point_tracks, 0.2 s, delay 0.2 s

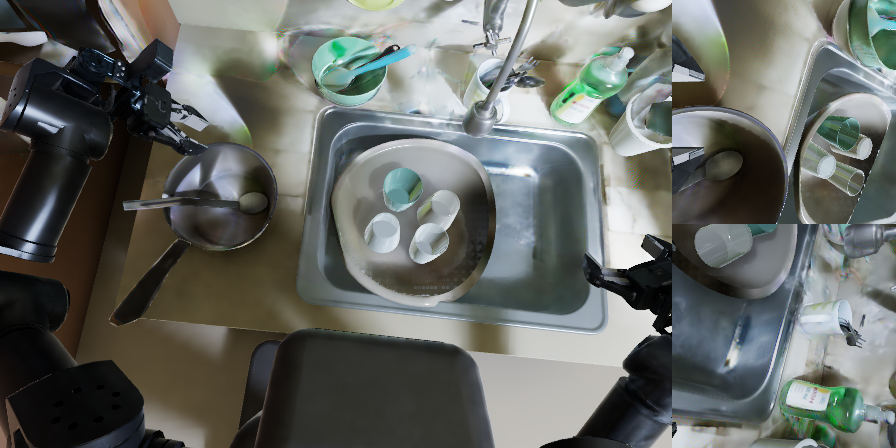R 475 35 760, -24 -61 76, 96 -27 9, 107. L -254 -162 811, 65 29 71, 10 88 -46, 51. Camera 985, 2 -27 -96
0: (664.1, 294.4, 0.669)
1: (575.5, 253.8, 0.754)
2: (641.3, 234.3, 0.765)
10: (136.8, 105.8, 0.726)
11: (198.5, 152.2, 0.795)
12: (200.1, 121.9, 0.827)

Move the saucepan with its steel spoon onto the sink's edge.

10: (143.9, 101.1, 0.737)
11: (199.8, 152.4, 0.804)
12: (204.5, 123.7, 0.839)
